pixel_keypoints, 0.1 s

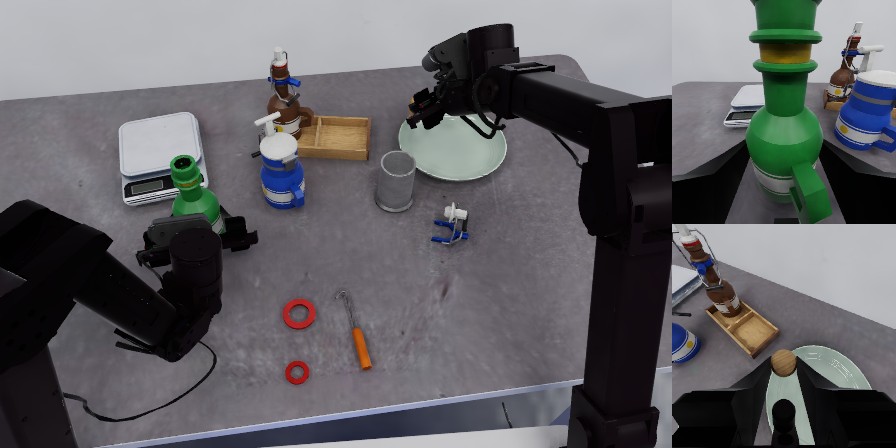R 146 -205 890, -46 -11 88, 79 -50 36, 30. L -215 -12 810, -21 -61 76, 98 -16 14, 70. Camera 717, 0 -60 -80

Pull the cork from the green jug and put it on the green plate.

R656312549602327548610320536 L365565497378481492347489499
